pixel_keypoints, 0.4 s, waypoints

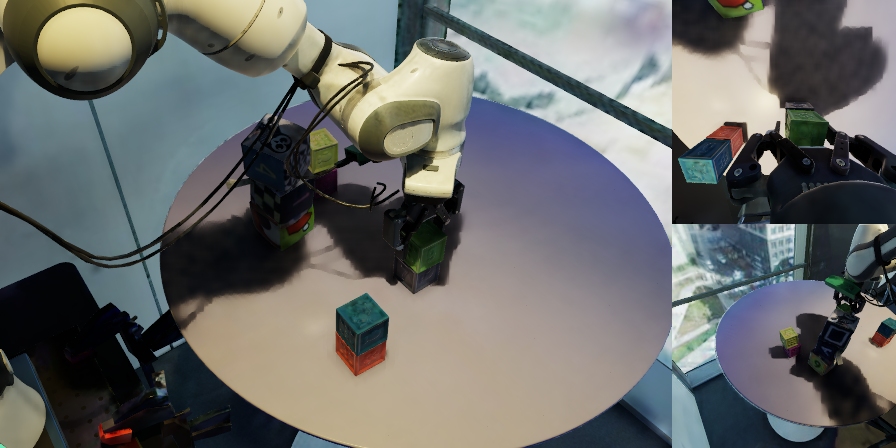R 133 33 1018, -1 73 69, 81 -40 43, 75. Camera 807, 0 -72 -69

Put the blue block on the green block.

R590416461556528460608487468
